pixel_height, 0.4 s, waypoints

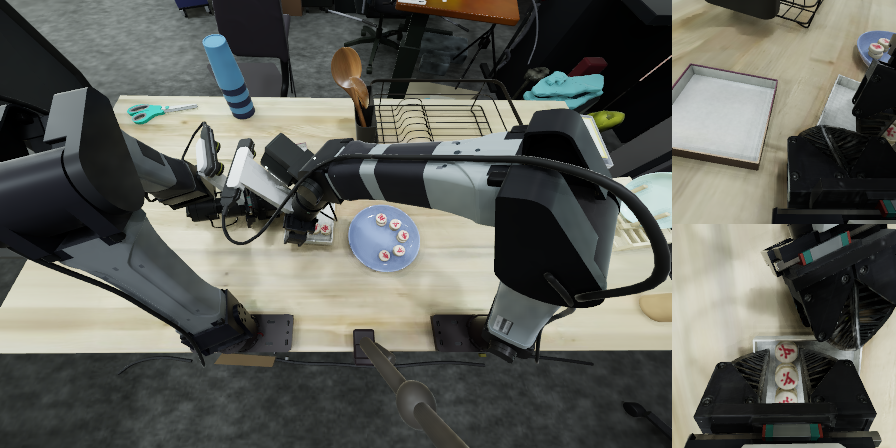R -100 505 213, -38 92 1, 5 1 100, 34. L -113 495 287, 90 30 31, 36 -12 -92, 0. Camera 525, 1 92 40, 100 -2 0

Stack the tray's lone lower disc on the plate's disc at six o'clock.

R291225027501500501482 L289201025497500502500
